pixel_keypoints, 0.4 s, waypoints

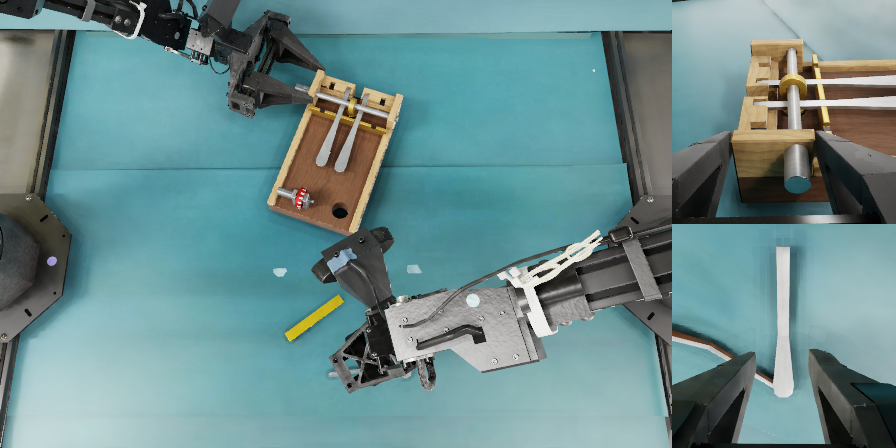R 69 152 627, 1 28 96, 86 -49 13, 25. L -36 -205 721, 94 35 4, -33 91 -27, 45. Camera 685, 0 -28 -96

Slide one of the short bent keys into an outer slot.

R567678506542694507569668506 L398245500473298508478281492
